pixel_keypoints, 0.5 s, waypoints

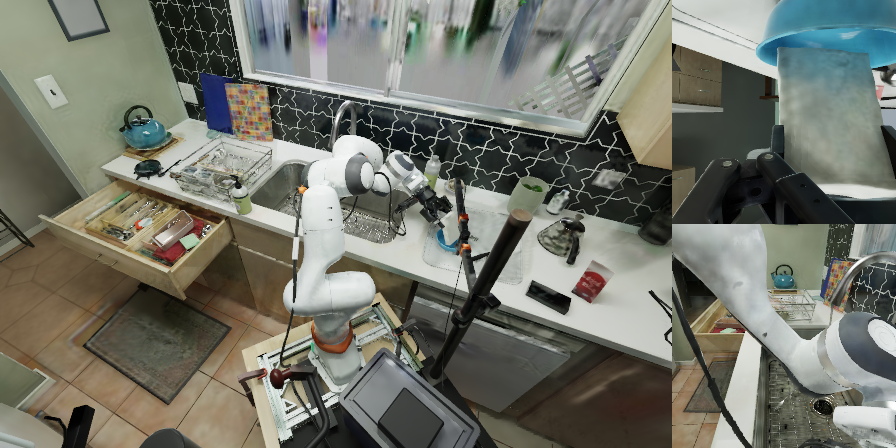R 433 -6 1185, 57 79 -23, 78 -43 46, 64. Camera 1169, 1 -72 -69

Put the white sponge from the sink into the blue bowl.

R593468513608508521615500505
